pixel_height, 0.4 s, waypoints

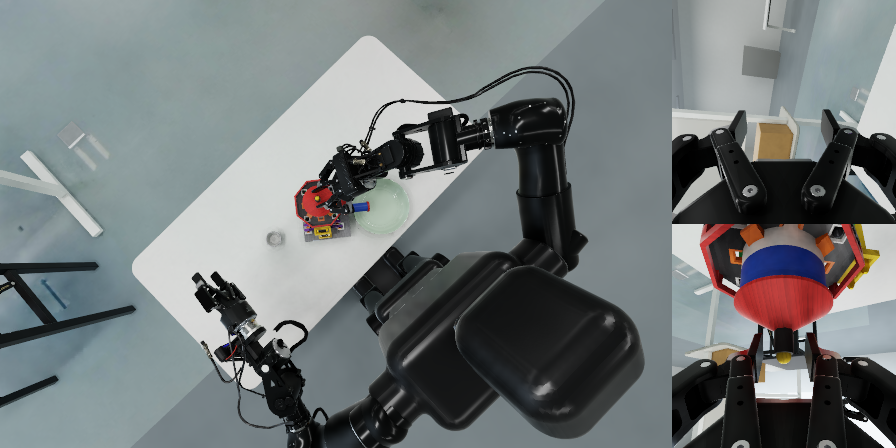R -51 860 154, -69 69 -22, 29 -1 -96, 38. L -334 861 -42, -68 18 71, 25 97 -1, 70. Camera 1173, -1 99 10, 100 1 0

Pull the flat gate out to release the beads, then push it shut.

R334191338498499511501 L205276313500500500501
